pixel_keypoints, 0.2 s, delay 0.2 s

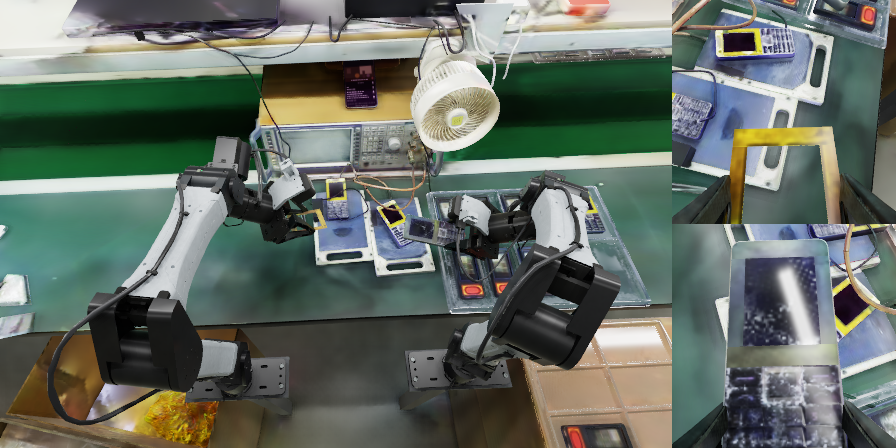R 245 23 785, -64 14 75, 23 -90 36, 54. L -63 -8 746, 73 20 65, 32 75 -58, 53. Camera 842, -2 -51 -86

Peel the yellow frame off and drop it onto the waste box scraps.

R700513491640528508643508489 L387485492444520515433484504
